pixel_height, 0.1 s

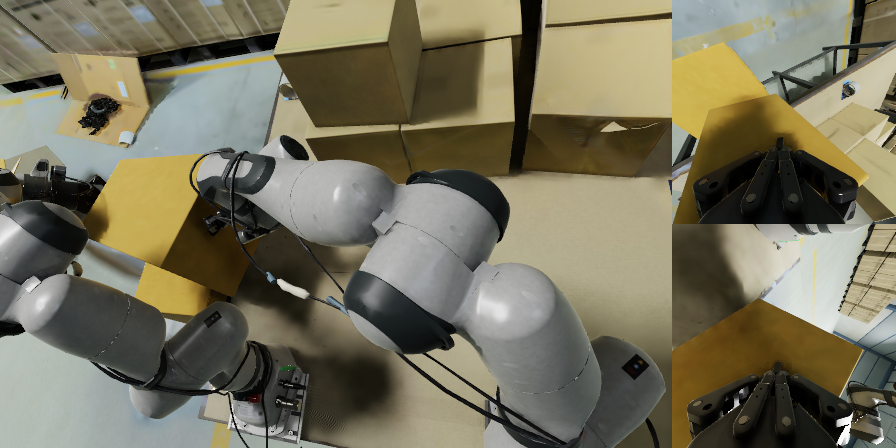R -569 739 384, -84 51 -17, -33 -75 -58, 0. L -867 726 510, 52 83 22, 40 -46 80, 0. Camera 1038, -29 86 41, 95 32 0

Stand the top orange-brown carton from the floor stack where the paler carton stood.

R210222337504495506499 L138200324495499494499
